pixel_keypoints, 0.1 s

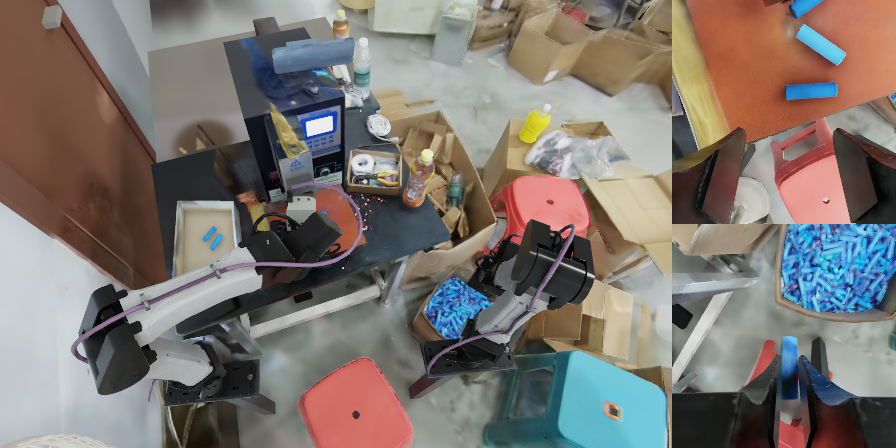R 406 172 1019, 19 2 98, 83 53 -18, 13. L -75 62 812, 0 -24 97, 100 -1 0, 72. Camera 887, -2 -53 -85

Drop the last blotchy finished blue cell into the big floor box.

R661585525650568519656574521 L471564499494529497451533495
